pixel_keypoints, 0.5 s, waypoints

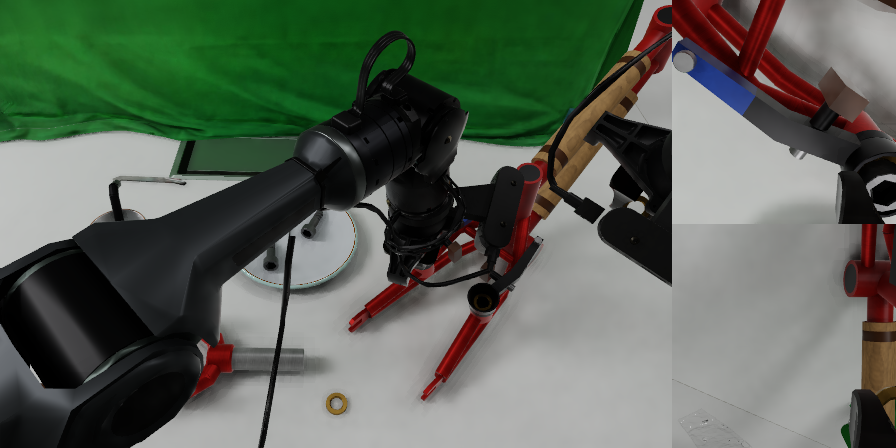R 265 -15 422, 15 26 95, -76 -59 28, 23. L 97 26 553, 17 47 87, -35 85 -39, 32. Camera 536, 3 -67 -75

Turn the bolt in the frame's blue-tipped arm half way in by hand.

R873392500821495502780457498 L582455515588556515580518508
